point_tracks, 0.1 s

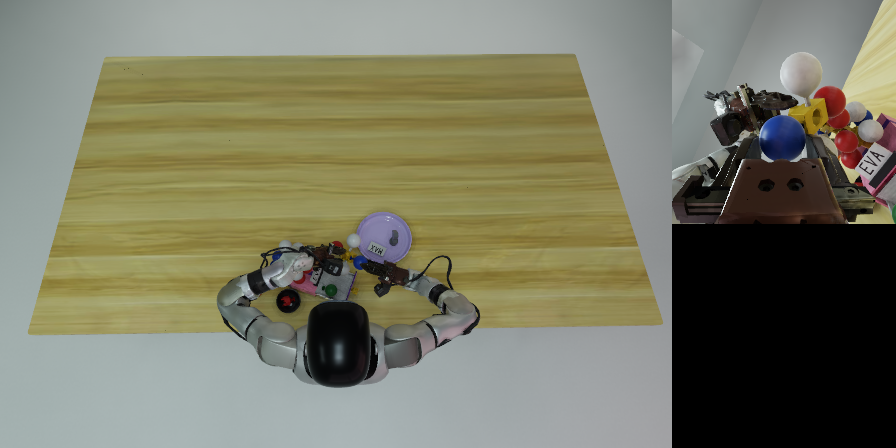R 76 115 1029, -95 -31 -9, -8 -6 100, 39. L 16 92 1034, 70 1 71, 32 -90 -30, 21. Camera 1230, -2 -36 -93
0: (401.6, 276.3, 1.040)
1: (364.2, 265.9, 1.000)
2: (361.1, 262.4, 1.058)
10: (310.0, 258.4, 0.949)
11: (343.7, 249.6, 1.028)
12: (339.1, 262.1, 1.040)

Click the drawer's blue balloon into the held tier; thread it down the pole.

0: (403.0, 276.6, 1.041)
1: (365.2, 266.4, 0.999)
2: (362.4, 262.2, 1.072)
10: (310.0, 258.8, 0.948)
11: (342.1, 252.8, 1.031)
12: (340.0, 258.9, 1.037)
